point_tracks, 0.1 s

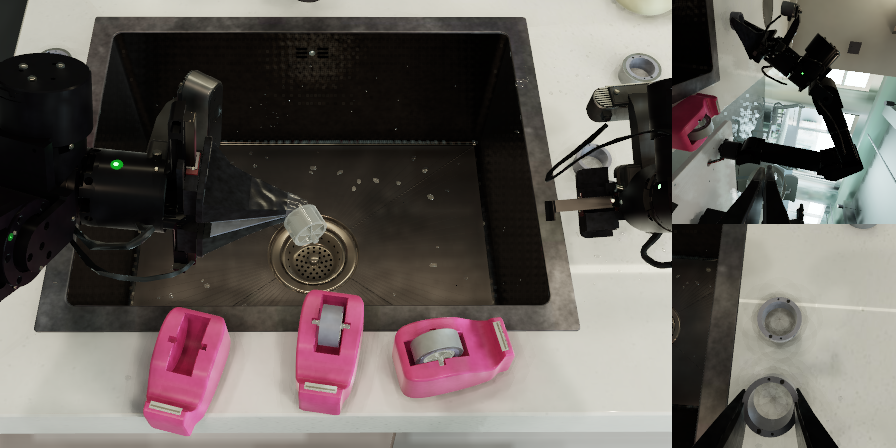R 262 -21 770, -4 -1 100, 100 -8 4, 34. L -37 -12 603, 99 9 10, 14 -59 -80, 3. Camera 686, 1 -51 -86
0: (669.2, 199.8, 0.650)
1: (584.2, 204.6, 0.768)
2: (640.2, 200.1, 0.771)
10: (121.7, 191.7, 0.591)
11: (287.1, 198.0, 0.594)
12: (284.5, 216.8, 0.612)

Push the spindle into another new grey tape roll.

0: (664.4, 210.4, 0.666)
1: (586.5, 215.8, 0.784)
2: (630.5, 212.9, 0.786)
10: (121.6, 192.0, 0.591)
11: (286.9, 199.3, 0.595)
12: (284.6, 215.5, 0.611)
